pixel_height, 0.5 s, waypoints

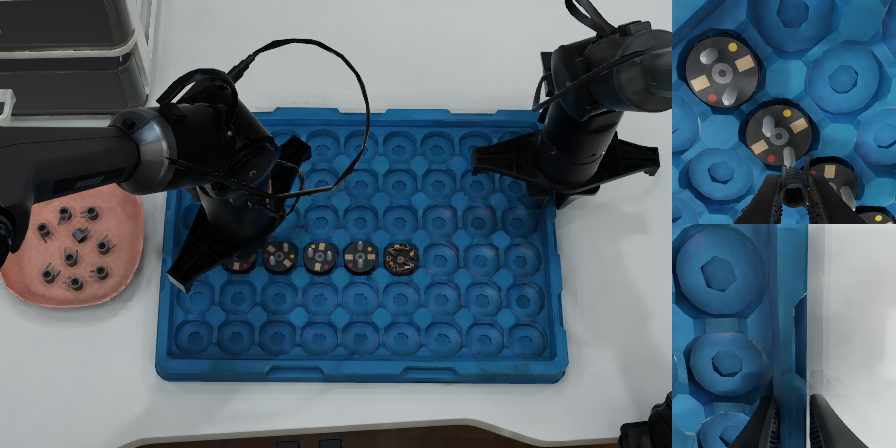R 203 940 448, 0 100 1, 100 0 -1, 12. L -80 917 387, 1 100 1, 63 -2 77, 10. Camera 970, 0 91 40, 100 0 0

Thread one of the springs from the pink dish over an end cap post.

R550193030500500500488 L247248047500501500494
